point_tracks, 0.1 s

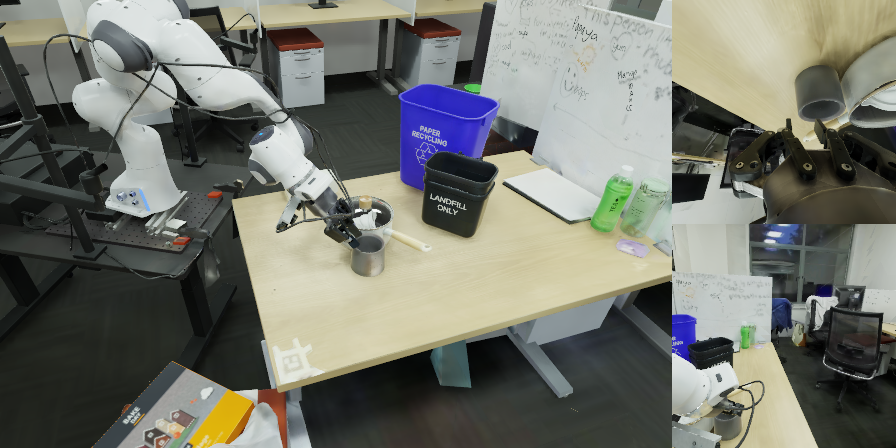R 49 36 1102, 63 69 36, 19 -59 78, 40. Camera 815, 0 -80 -60
0: (325.0, 205.0, 1.059)
1: (353.5, 245.8, 1.079)
2: (357.2, 231.1, 1.126)

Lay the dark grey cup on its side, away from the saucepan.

0: (325.2, 205.6, 1.059)
1: (353.5, 246.6, 1.079)
2: (357.3, 231.8, 1.126)
